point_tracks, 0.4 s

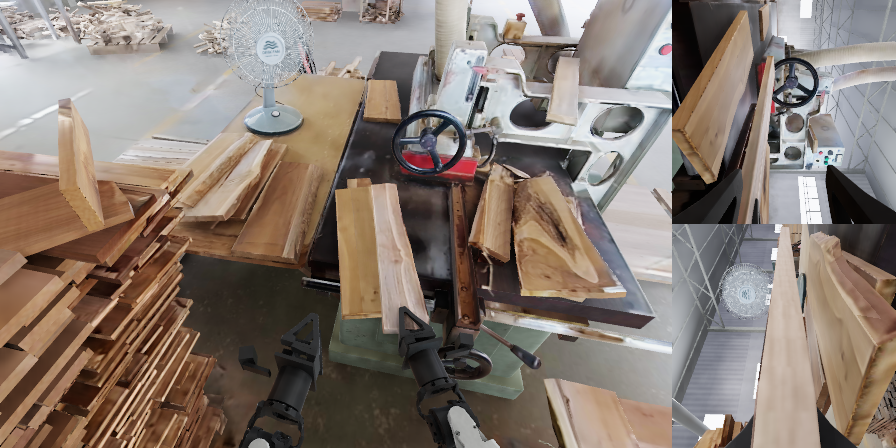R 142 189 693, -24 -69 69, 1 71 71, 20. L -41 191 615, 29 -66 70, 0 -73 -69, 51. Base. Head 0 44. Camera 724, 0 -72 -69
0: (428.8, 371.8, 0.610)
1: (405.5, 309.7, 0.679)
2: (402.9, 319.6, 0.707)
10: (289.0, 392.9, 0.531)
11: (312.9, 316.9, 0.590)
12: (314.8, 336.8, 0.639)
base: (0.000, 0.000, 0.000)
head: (-0.002, 0.764)

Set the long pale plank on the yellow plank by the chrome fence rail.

0: (405.3, 371.5, 0.628)
1: (383.6, 313.8, 0.703)
2: (382.7, 318.6, 0.717)
10: (289.1, 393.0, 0.531)
11: (312.9, 316.8, 0.590)
12: (314.8, 337.0, 0.640)
